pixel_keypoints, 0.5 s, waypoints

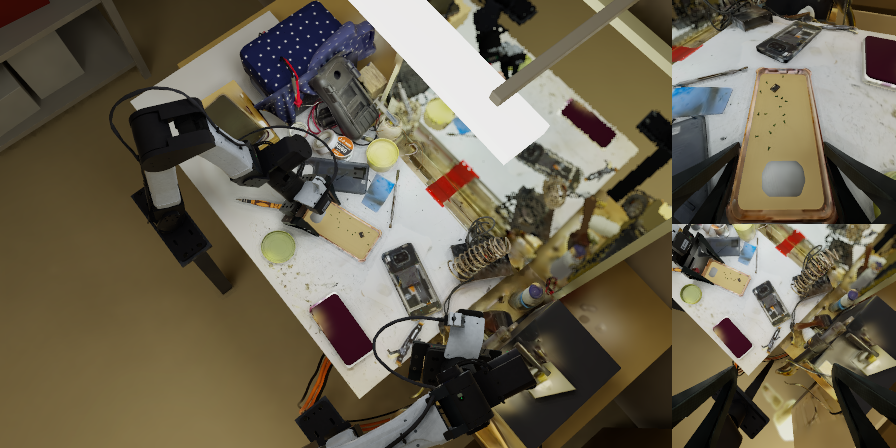R 195 218 1065, 4 -20 98, 99 11 -1, 97. L -25 -18 1396, 68 59 43, -53 80 -27, 87. Camera 1338, 0 -30 -95

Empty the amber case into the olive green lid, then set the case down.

R624735500578683500647694500 L442442466473517469493459469
